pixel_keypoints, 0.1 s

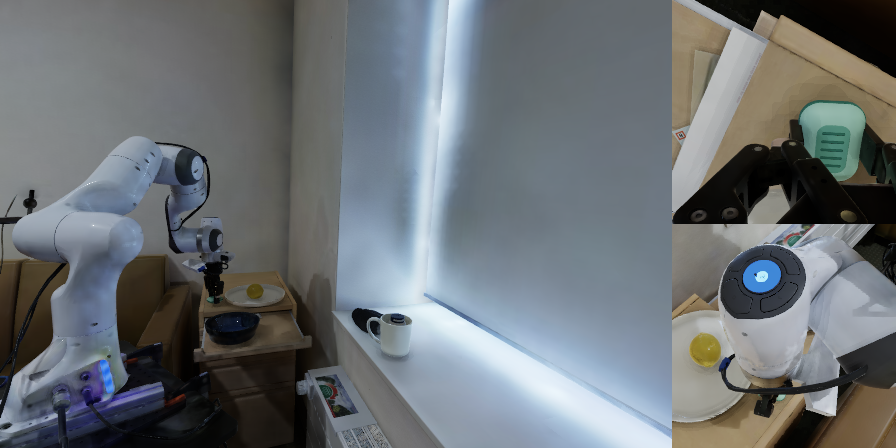R -509 316 1387, -2 99 14, -69 -11 71, 45. Camera 568, 2 -99 -13

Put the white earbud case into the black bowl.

R377557491379600500377597479
